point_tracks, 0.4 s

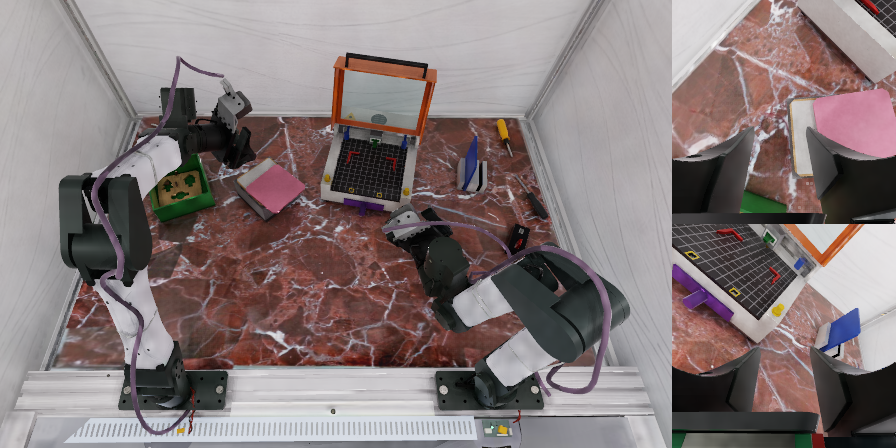R 180 -19 881, -17 -79 58, 78 -47 -41, 54. L -212 -182 944, 63 -23 75, 64 70 -32, 53. Camera 857, 1 -51 -86
0: (435.5, 261.9, 0.811)
1: (403.8, 223.3, 0.897)
2: (433.0, 207.2, 0.866)
10: (200.5, 151.2, 0.855)
11: (254.3, 156.5, 0.933)
12: (236.7, 136.7, 0.956)

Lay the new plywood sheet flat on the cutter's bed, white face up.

0: (375.8, 268.6, 0.809)
1: (344.9, 233.6, 0.897)
2: (361.0, 209.8, 0.842)
10: (200.5, 151.2, 0.855)
11: (254.2, 156.4, 0.933)
12: (236.8, 136.7, 0.956)
